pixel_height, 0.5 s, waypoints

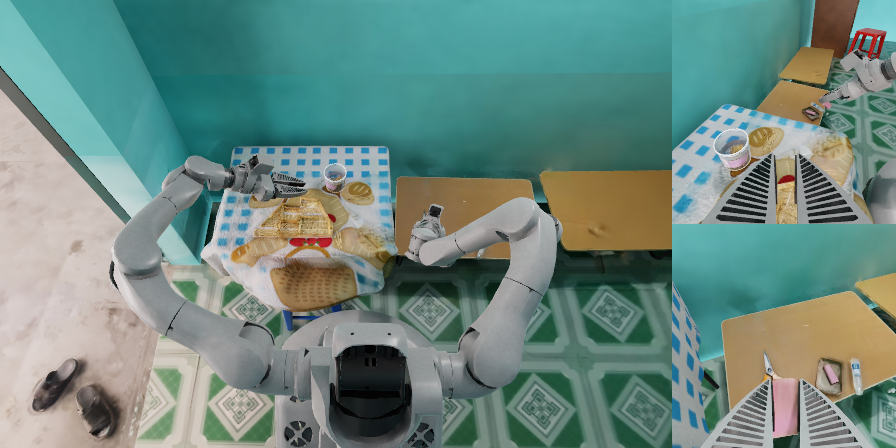R 318 1247 731, 31 73 61, 91 -4 -41, 27. L -127 1042 748, 77 58 27, 33 1 -95, 21. Camera 1502, -2 86 51, 100 2 0

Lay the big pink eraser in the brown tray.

R460236102519522492493 L302188461500500500501
